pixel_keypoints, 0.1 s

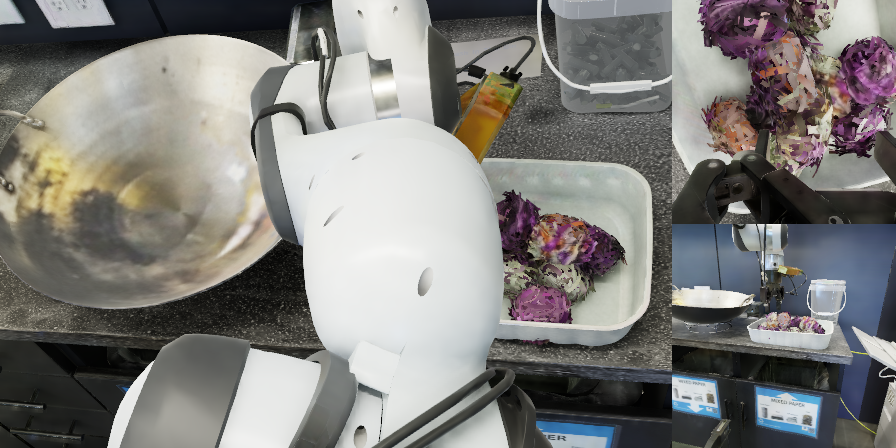R 107 -15 948, 22 59 77, -49 75 -44, 78. Camera 873, -21 -59 -78

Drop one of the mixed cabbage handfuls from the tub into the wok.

R575410544604459539572543544
